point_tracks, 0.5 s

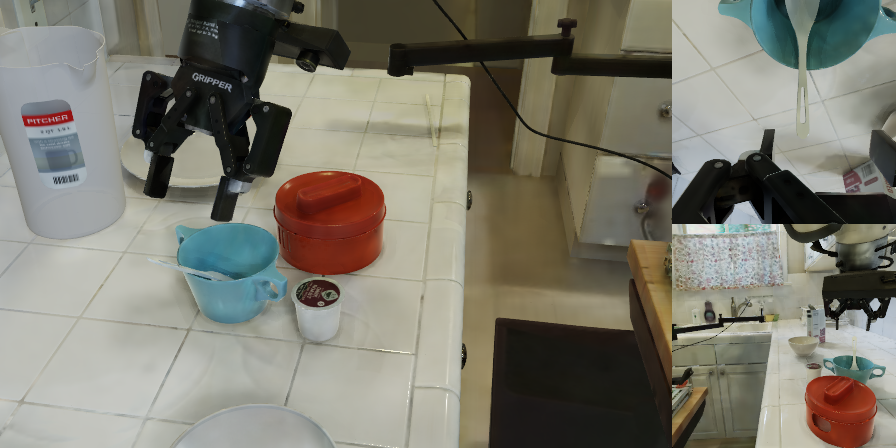R -126 -18 635, -27 96 11, 85 29 -45, 71. Camera 477, 0 -84 -55
0: (223.0, 64.0, 0.621)
1: (148.3, 188.2, 0.655)
2: (229.5, 218.0, 0.615)

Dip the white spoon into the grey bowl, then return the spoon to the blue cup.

0: (219.9, 62.9, 0.621)
1: (145.1, 187.0, 0.655)
2: (225.8, 216.9, 0.615)
